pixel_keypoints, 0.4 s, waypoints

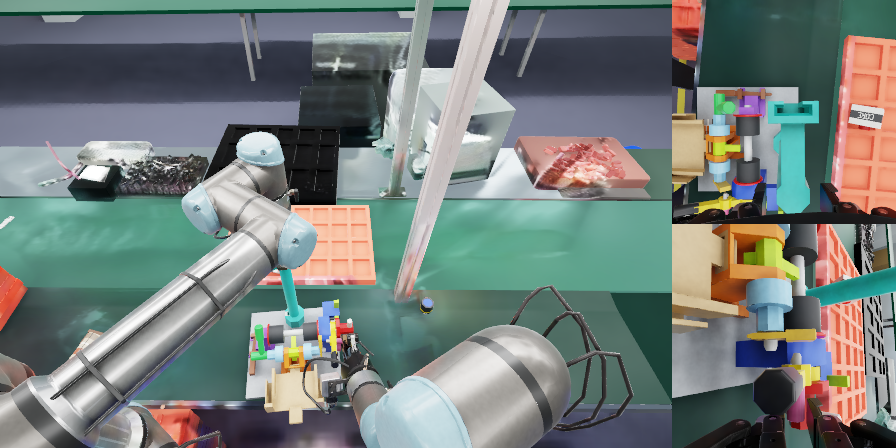R 25 303 919, -19 -20 96, -3 -98 -21, 21. L -126 79 843, 2 67 74, -9 -73 67, 48. Camera 974, 0 -68 -73

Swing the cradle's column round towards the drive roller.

R521718500510685499509667501 L440506516448541511448571517
